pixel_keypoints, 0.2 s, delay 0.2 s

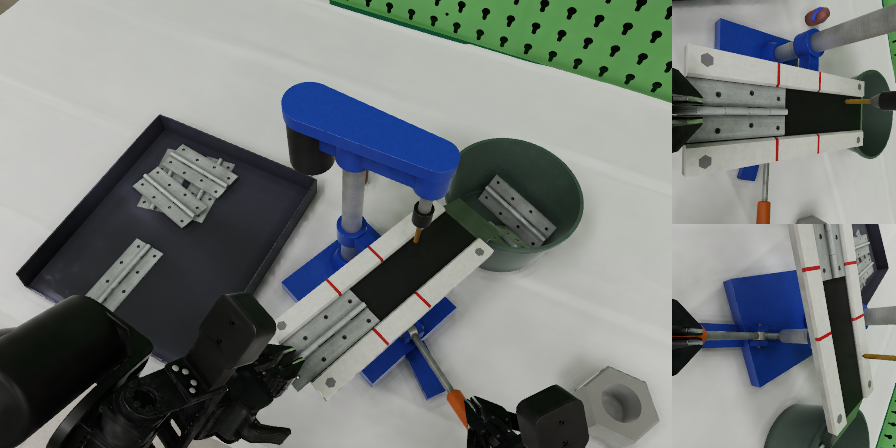R 164 221 627, -30 -27 91, 92 -34 21, 0. L -56 159 608, 54 -4 84, 66 65 -39, 9. Camera 772, 0 -52 -86

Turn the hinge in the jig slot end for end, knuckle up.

R706876500 L397712473473713485448671494
